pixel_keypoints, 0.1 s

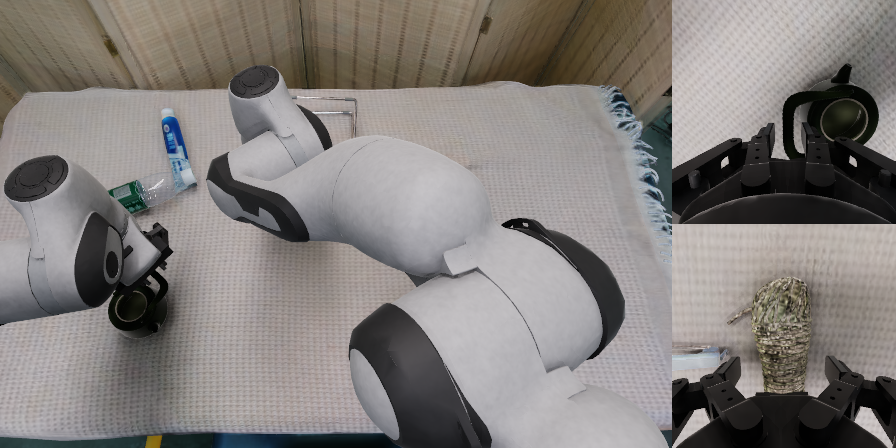R -104 -58 915, 2 42 91, 7 91 -42, 85. L -328 83 806, 2 41 91, -64 71 -31, 29. Camera 852, -2 -41 -91

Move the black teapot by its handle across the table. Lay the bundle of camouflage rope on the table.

R441414512449430509450494513 L289536513310586513328560510
